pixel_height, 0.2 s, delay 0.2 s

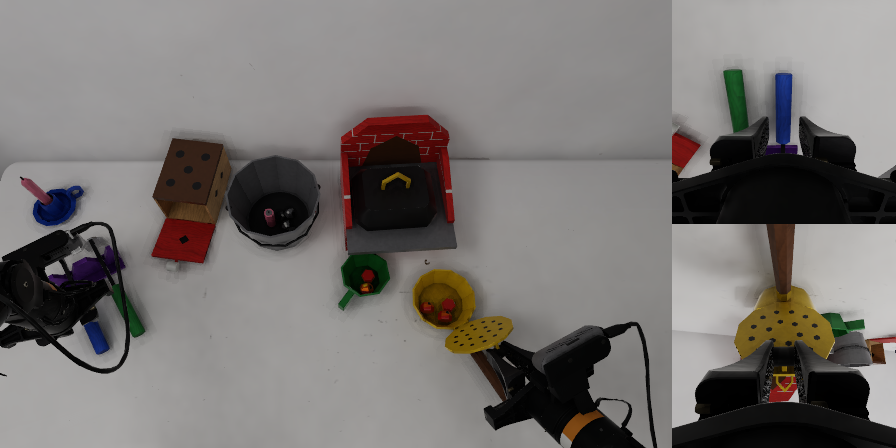R 215 666 132, -36 61 71, -90 -1 -44, 16. L -381 715 194, -8 99 12, -85 -1 -53, 31. Camera 776, 0 90 44, 100 0 0

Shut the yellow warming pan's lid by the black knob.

R488318135495501497494 L079320061500500500501
